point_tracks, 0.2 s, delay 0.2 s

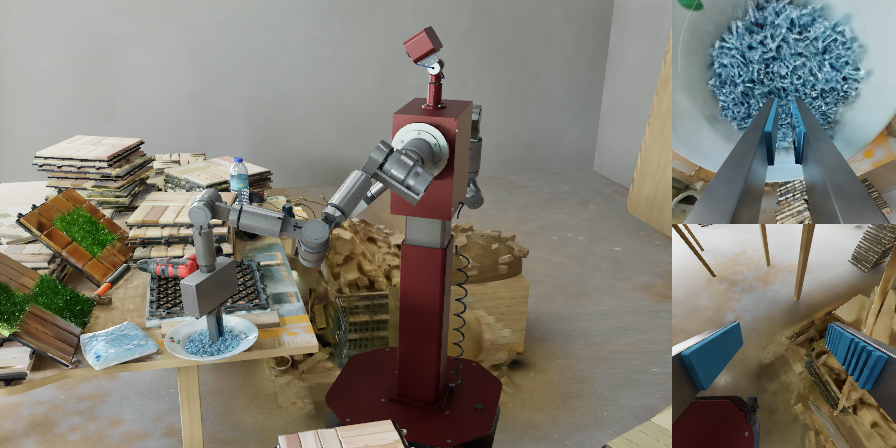R 13 -8 2708, -68 57 47, 35 -31 88, 74. L -277 254 1698, 6 92 38, 49 -36 80, 11. Base. Camera 868, 0 -94 -34
0: (362.0, 202.9, 2.652)
1: (335.1, 225.7, 2.667)
2: (343.9, 218.0, 2.750)
10: (210.4, 287.3, 1.652)
11: (220.8, 330.2, 1.710)
12: (212.6, 336.6, 1.685)
base: (0.000, 0.000, 0.000)

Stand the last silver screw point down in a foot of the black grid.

0: (362.0, 202.9, 2.652)
1: (335.1, 225.8, 2.667)
2: (343.9, 218.0, 2.750)
10: (200.9, 288.9, 1.644)
11: (211.9, 332.8, 1.699)
12: (201.6, 338.1, 1.678)
